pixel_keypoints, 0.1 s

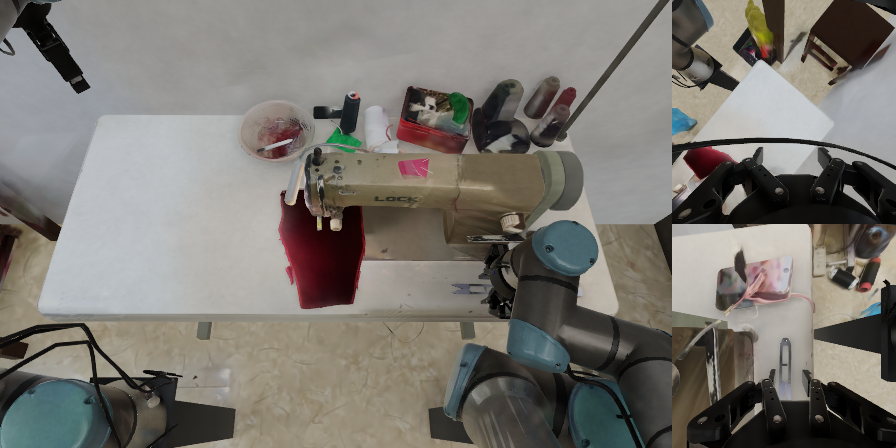R 303 131 845, -1 33 94, -3 94 -33, 46. L -433 -247 687, -1 43 90, -64 -70 32, 87. Camera 853, 1 -43 -90

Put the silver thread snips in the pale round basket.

R673574506648573503651617504 L189178500223247501253306499
